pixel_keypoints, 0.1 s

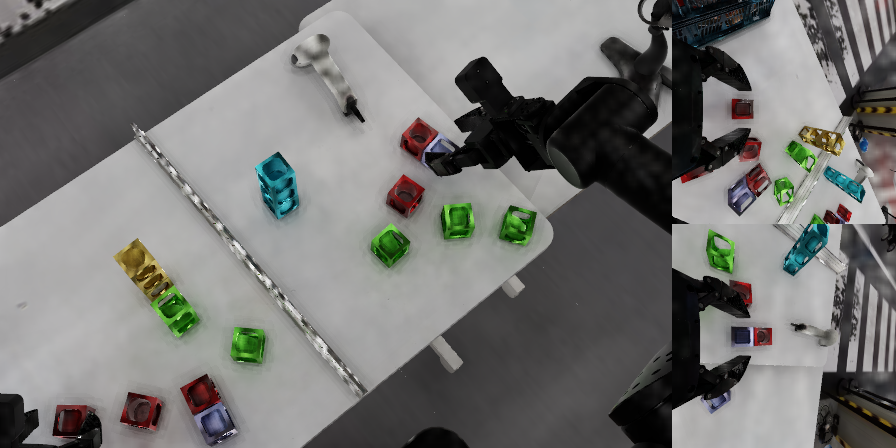R 181 -135 1227, -43 -5 90, 66 -70 27, 74. L -391 280 1064, 1 -24 97, 100 3 -1, 73. Camera 1167, 0 -36 -93

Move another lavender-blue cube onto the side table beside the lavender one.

R652375505591409504626352504 L195856500263792500195789500
